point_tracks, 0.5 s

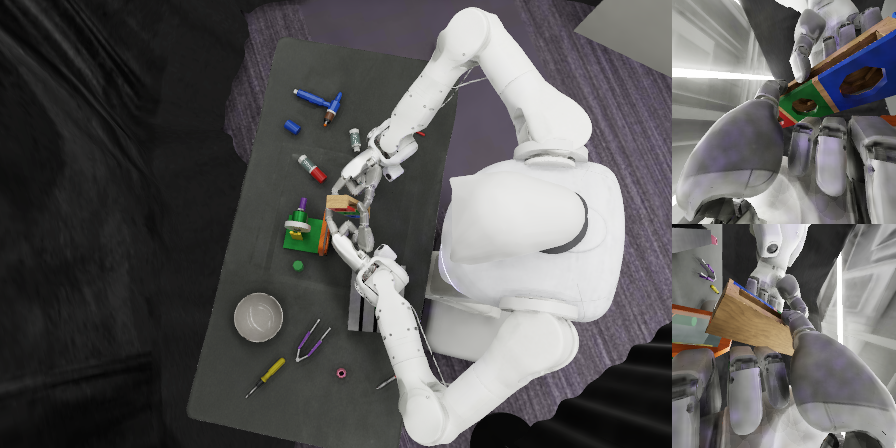R 46 -43 1230, -5 99 -14, 93 0 -36, 46, tips -55 -62 200, -54 -120 199, -28 -72 101, -7 -73 95, 13 -82 86. L 34 -44 1202, 8 -99 12, -92 -3 38, 49, tips -52 62 198, -51 123 198, -26 75 101, -7 77 96, 12 80 85. Camera 1402, 0 -21 -98
0: (355.9, 161.8, 1.247)
1: (341.7, 207.6, 1.242)
2: (366.2, 207.2, 1.218)
3: (-0.055, -0.062, 0.200)
4: (-0.054, -0.120, 0.199)
5: (-0.028, -0.072, 0.101)
6: (-0.007, -0.073, 0.095)
7: (0.013, -0.082, 0.086)
10: (345.9, 254.4, 1.188)
11: (336.9, 206.4, 1.215)
12: (362.6, 206.8, 1.189)
13: (-0.052, 0.062, 0.198)
14: (-0.051, 0.123, 0.198)
15: (-0.026, 0.075, 0.101)
16: (-0.007, 0.077, 0.096)
17: (0.012, 0.080, 0.085)

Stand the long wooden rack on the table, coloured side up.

0: (355.9, 161.8, 1.247)
1: (336.9, 207.6, 1.247)
2: (371.0, 207.1, 1.214)
3: (-0.060, -0.050, 0.201)
4: (-0.058, -0.132, 0.199)
10: (345.9, 254.5, 1.188)
11: (345.8, 206.6, 1.206)
12: (353.3, 206.7, 1.198)
